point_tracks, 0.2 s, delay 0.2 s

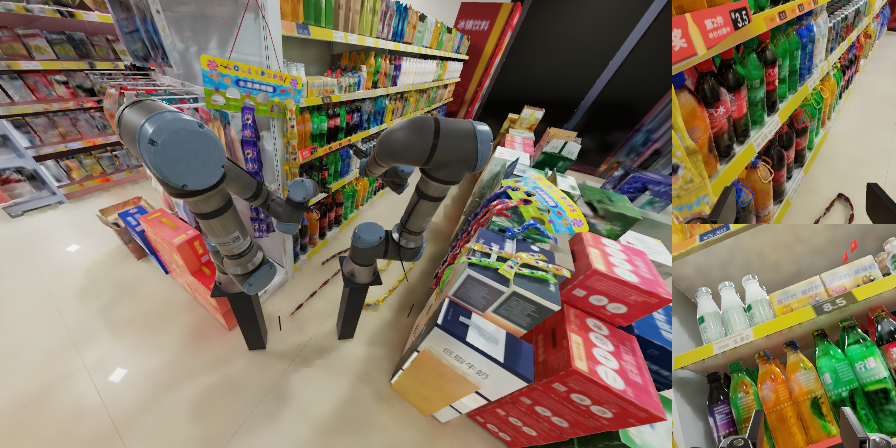R 81 -374 1051, -73 -67 15, 41 -25 88, 54. L -87 -162 981, 9 -18 98, 99 13 -6, 88. Camera 1346, 9 -77 -63
0: (371.4, 162.2, 1.034)
1: (350.0, 146.1, 1.019)
2: (355.2, 147.1, 1.084)
10: (311.4, 188.6, 0.863)
11: (328.4, 189.5, 0.977)
12: (304.9, 186.5, 0.984)

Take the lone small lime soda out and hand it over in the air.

0: (365.8, 162.0, 1.041)
1: (344.1, 146.7, 1.031)
2: (350.6, 147.0, 1.094)
10: (315.2, 192.1, 0.896)
11: (331.9, 191.8, 1.008)
12: (309.3, 188.4, 1.017)
